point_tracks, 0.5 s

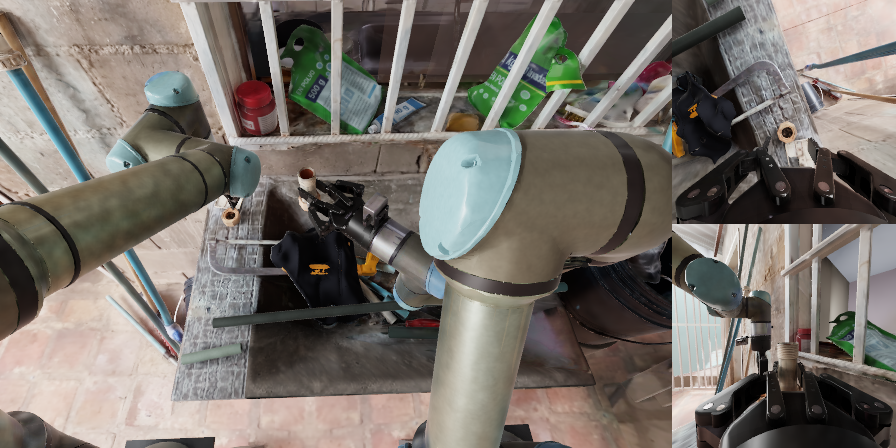R -51 -70 676, -78 -54 32, 63 -66 42, 32. L -277 -59 814, -2 52 85, -95 -29 16, 60. Camera 757, 1 -53 -85
0: (358.5, 220.9, 0.638)
1: (302.1, 197.2, 0.665)
2: (319.1, 181.2, 0.687)
10: (206.6, 166.8, 0.712)
11: (207.3, 195.3, 0.821)
12: (236.9, 204.5, 0.808)

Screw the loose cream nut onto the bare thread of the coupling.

0: (358.4, 221.0, 0.638)
1: (307.4, 192.2, 0.672)
2: (314.1, 186.0, 0.681)
10: (209.1, 171.1, 0.726)
11: (208.6, 200.4, 0.832)
12: (239.3, 206.3, 0.824)
